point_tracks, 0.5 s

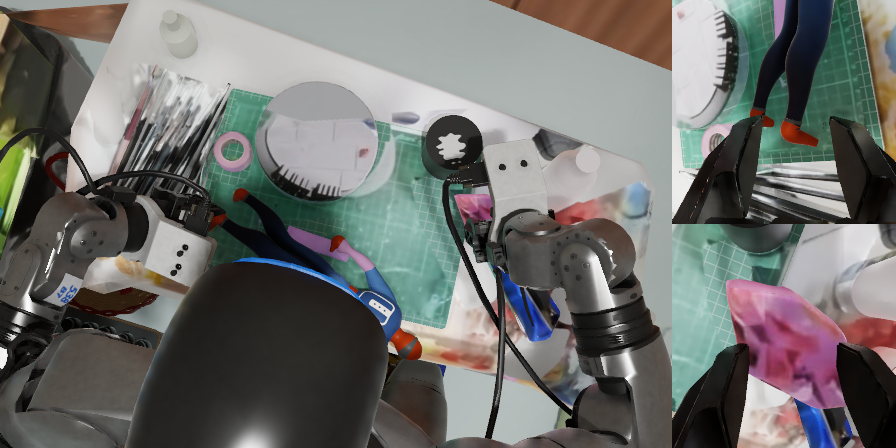R 167 0 872, -5 -17 98, 99 -16 3, 45. L -134 6 887, 60 3 80, -36 90 24, 38. Camera 942, 0 -17 -99
0: (528.5, 245.8, 0.754)
1: (465.7, 228.6, 0.871)
2: (526.8, 218.7, 0.873)
10: (118.3, 226.6, 0.791)
11: (201.2, 253.9, 0.894)
12: (219.0, 204.5, 0.880)

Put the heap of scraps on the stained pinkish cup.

0: (562.3, 263.3, 0.753)
1: (496.6, 243.3, 0.870)
2: (550.6, 232.7, 0.872)
10: (118.4, 226.8, 0.791)
11: (201.3, 254.0, 0.894)
12: (219.0, 204.8, 0.880)
